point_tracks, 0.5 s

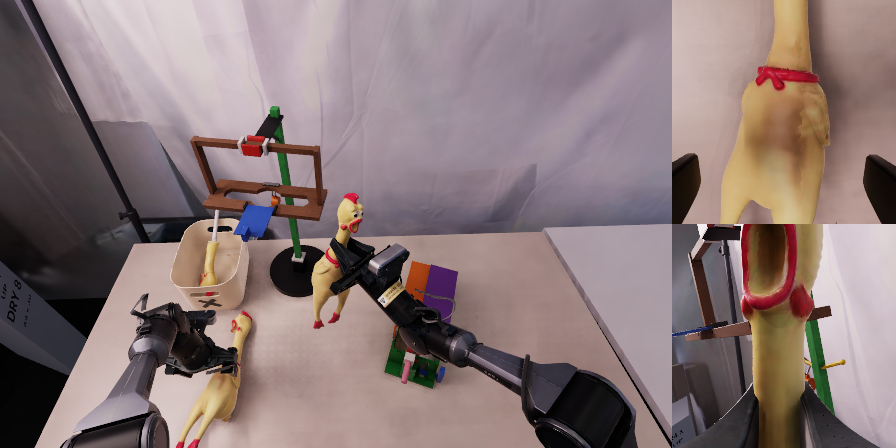R 10 37 696, -65 -68 34, 70 -37 60, 18. L -276 325 782, 14 69 71, 99 -7 -13, 99. Camera 894, -2 -70 -71
0: (383.2, 287.9, 0.655)
1: (334.2, 246.8, 0.684)
2: (347.6, 239.0, 0.707)
10: (187.9, 346.8, 0.697)
11: (237.1, 370.1, 0.775)
12: (186.6, 370.7, 0.790)

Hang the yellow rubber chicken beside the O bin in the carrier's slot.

0: (383.3, 288.0, 0.655)
1: (337.5, 245.0, 0.690)
2: (344.6, 240.9, 0.702)
10: (180.6, 350.0, 0.693)
11: (231.8, 376.5, 0.762)
12: (181.3, 378.6, 0.781)
